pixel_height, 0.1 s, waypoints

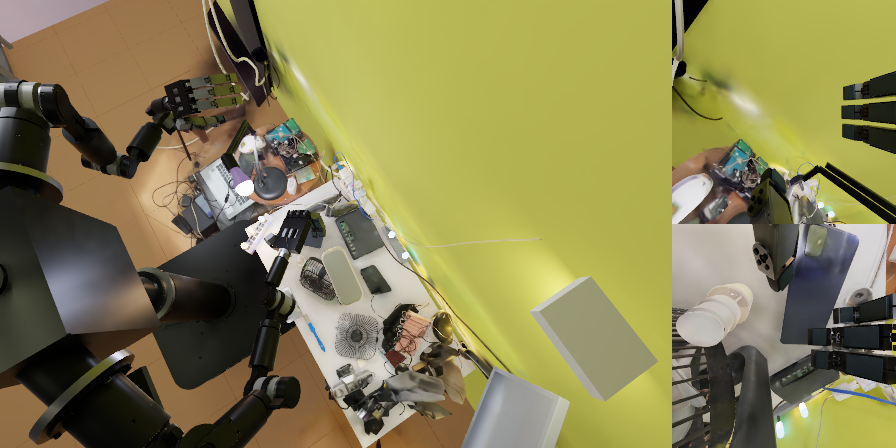R -133 1230 265, 34 90 -27, -78 11 -62, 49, tips -106 -55 138, -136 -142 125, -84 -131 134, -62 -151 126. L -386 982 670, 65 63 42, 54 -78 33, 114, tips -112 41 144, -161 174 130, -136 197 129, -109 216 121. Camera 1278, 0 97 26, 100 0 0

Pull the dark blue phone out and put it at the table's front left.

R299240049500497500498t500500500i500500500m500499500 L225108297t500500500i500500500m501499500r501499500
